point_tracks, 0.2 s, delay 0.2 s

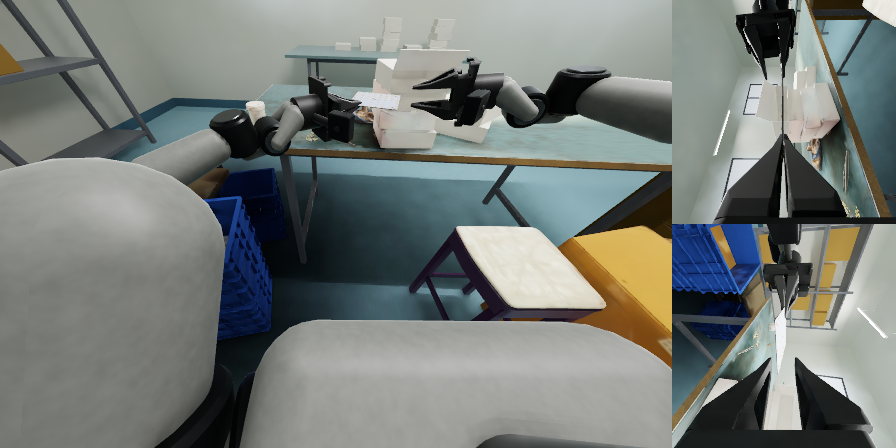R 166 -260 413, -94 -13 31, -13 -71 -69, 28. L 41 -252 426, 86 -37 36, -1 68 73, 1. Base. Camera 304, 2 -69 -73
0: (487.1, 92.0, 0.375)
1: (416.1, 109.2, 0.429)
2: (419.6, 82.2, 0.396)
10: (303.1, 113.7, 0.383)
11: (355.1, 109.4, 0.434)
12: (356.0, 98.2, 0.419)
base: (0.000, 0.000, 0.000)

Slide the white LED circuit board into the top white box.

0: (487.1, 92.0, 0.375)
1: (416.1, 109.1, 0.429)
2: (419.6, 82.4, 0.396)
10: (303.1, 114.6, 0.384)
11: (355.1, 110.2, 0.434)
12: (355.9, 99.5, 0.419)
